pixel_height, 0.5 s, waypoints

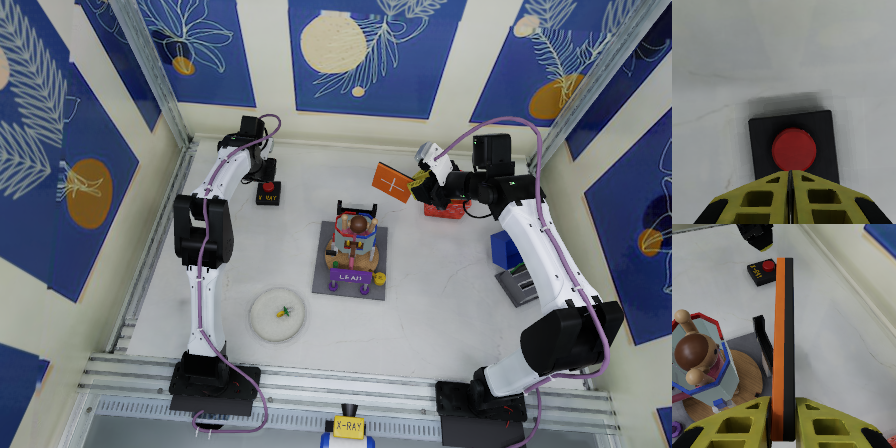R 185 655 506, -69 56 46, 50 -9 86, 10. L -192 859 685, 6 91 42, 99 0 -12, 0. Camera 946, 2 85 52, 100 -2 0

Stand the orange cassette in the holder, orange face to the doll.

R386183261494458501490 L264176087500500500500
